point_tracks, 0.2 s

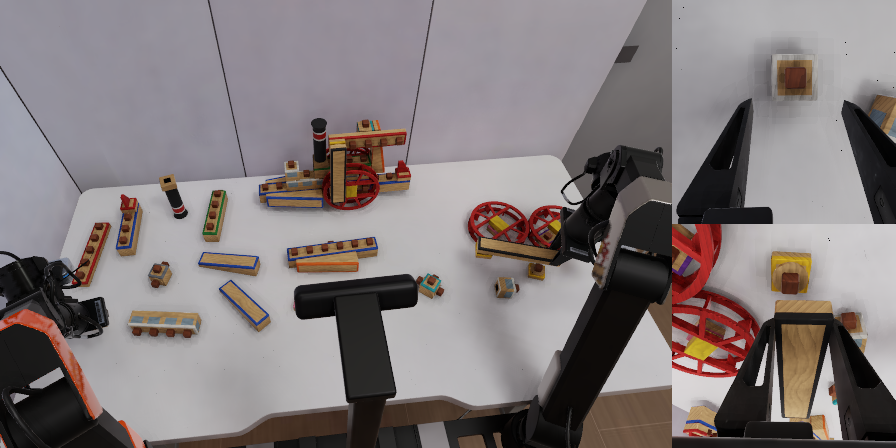R 427 61 908, -17 57 81, -24 77 -59, 31. L -454 173 851, -16 17 97, 95 -24 19, 55. Camera 830, 0 -62 -78
0: (591.5, 220.1, 0.811)
1: (553.4, 244.7, 0.923)
2: (554.4, 266.0, 0.893)
10: (61.2, 320.6, 0.734)
11: (110.0, 312.6, 0.858)
12: (67.2, 324.2, 0.844)

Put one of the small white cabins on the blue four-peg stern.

0: (581.5, 224.0, 0.835)
1: (546.1, 253.4, 0.938)
2: (545.9, 261.4, 0.927)
10: (61.2, 320.6, 0.734)
11: (109.8, 312.7, 0.858)
12: (67.3, 324.1, 0.843)
